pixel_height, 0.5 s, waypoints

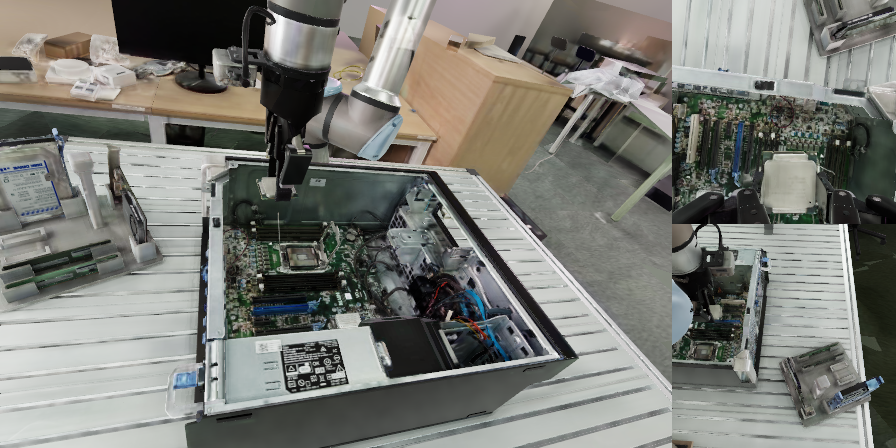R -15 287 410, 0 100 0, -34 0 94, 44. Camera 506, 15 63 76, 97 -23 0

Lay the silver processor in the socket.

R303243066500511500460
